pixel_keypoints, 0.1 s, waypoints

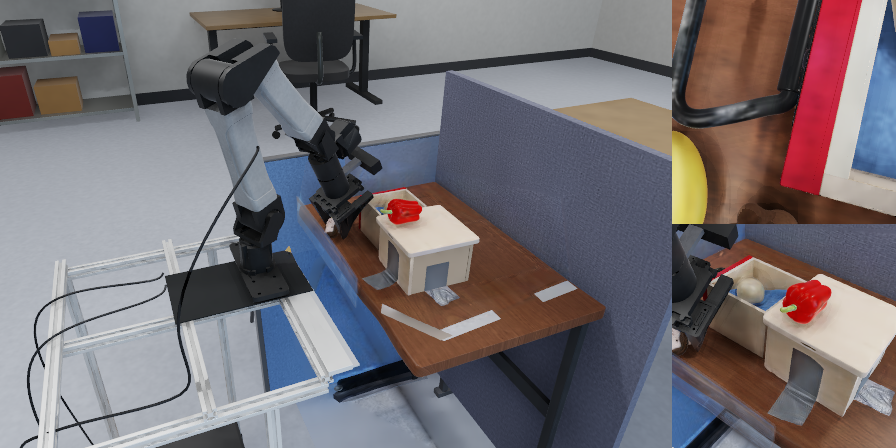R -3 7 1191, 31 62 72, 58 48 -66, 65. Camera 613, 0 -87 -49

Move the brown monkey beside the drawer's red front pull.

R481455503490496498508518506
